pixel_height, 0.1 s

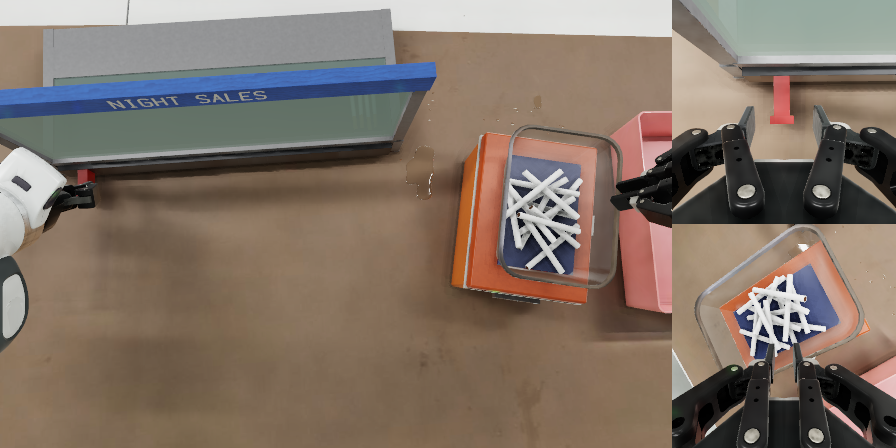R 368 607 130, -42 91 -3, 55 28 78, 21. L -394 786 171, -2 92 39, 100 0 7, 52. Camera 877, 2 99 15, 100 -2 0

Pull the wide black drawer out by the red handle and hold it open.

R626195269500500500501 L071190088502499501501
